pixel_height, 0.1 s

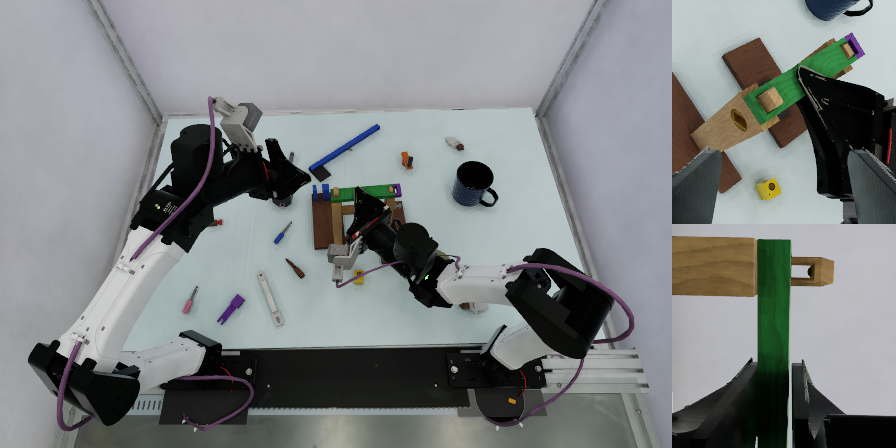R 23 751 499, -69 -1 73, -1 -100 -1, 12. L -98 627 469, 66 34 67, 74 -47 -49, 58. Camera 961, -2 87 50, 100 3 0

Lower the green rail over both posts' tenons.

R357199202498501499488 L292174334500500500501
